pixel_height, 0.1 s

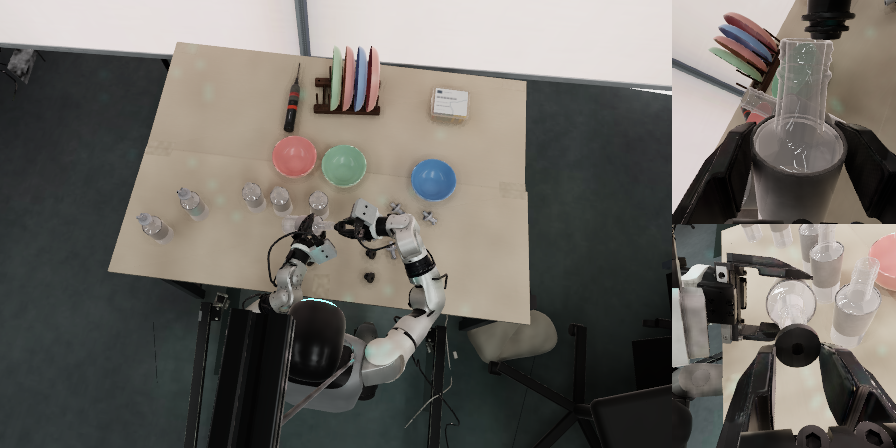R 22 1192 355, -84 52 14, 30 24 92, 28. L -47 1231 377, 38 31 87, 45 76 -47, 53. Camera 1367, 0 96 29, 100 0 0

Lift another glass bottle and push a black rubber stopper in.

R344225184503501502488 L317223136501498500489
